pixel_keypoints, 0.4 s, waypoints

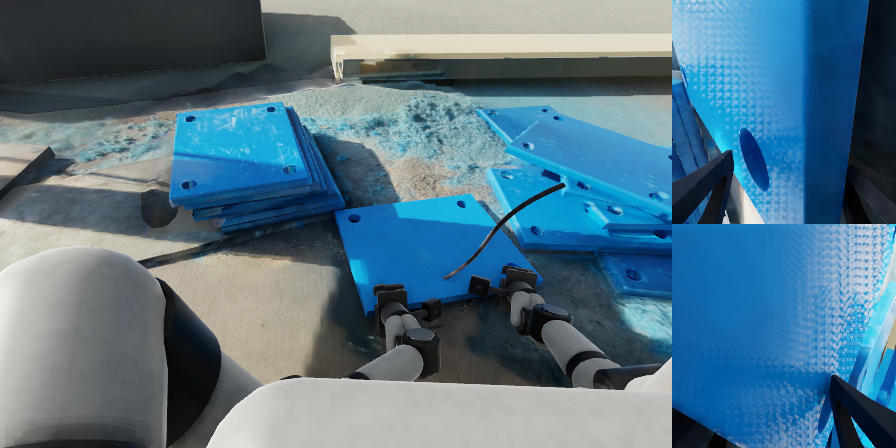R 436 145 858, 15 -16 98, 13 -97 -18, 56. L 111 183 802, -14 -13 98, 6 99 14, 64. Base. Camera 739, 3 -69 -72

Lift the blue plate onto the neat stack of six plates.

R685610500665593496668574504 L562643500547639501546586499 B500500500
